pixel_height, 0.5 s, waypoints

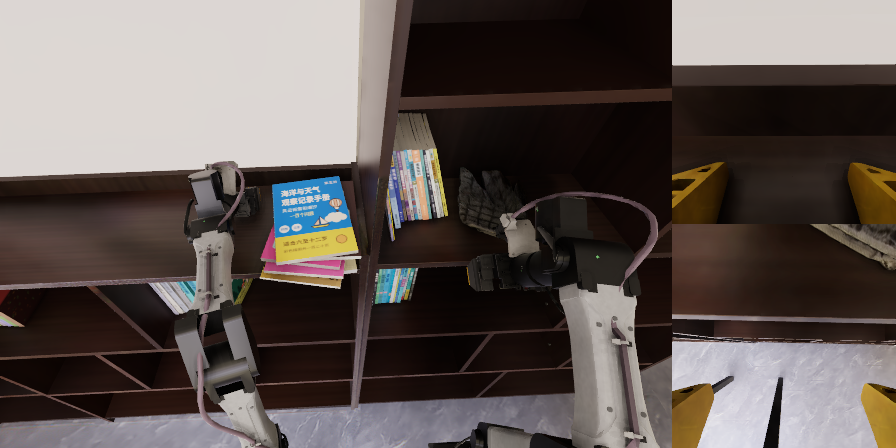R 317 566 359, -3 87 49, 100 0 7, 94. L -275 585 628, -3 42 91, 100 -1 3, 74. Camera 597, -2 75 66, 100 3 0

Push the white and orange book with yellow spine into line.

R502273031 L265191011500513498501
